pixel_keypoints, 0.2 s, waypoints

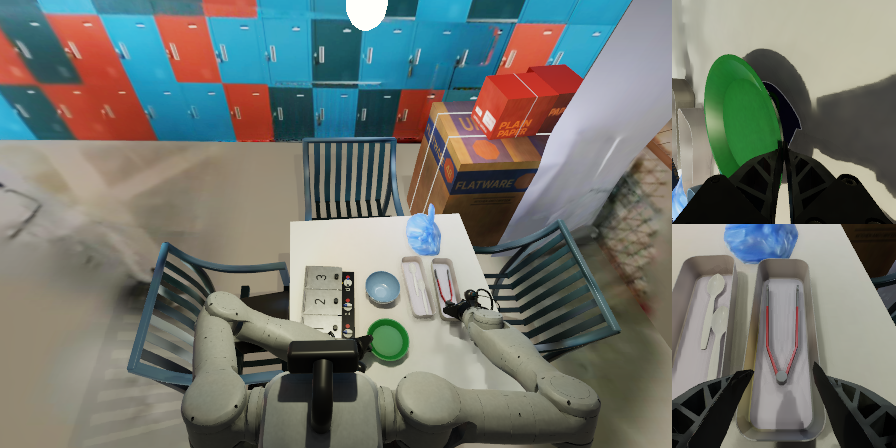R 436 282 1239, -1 -8 100, 100 2 1, 56. L 122 429 1178, 61 21 77, -65 68 33, 4. Camera 1219, 2 -62 -78

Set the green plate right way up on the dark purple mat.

R632632500609615500627615500 L515690504534687502536684505
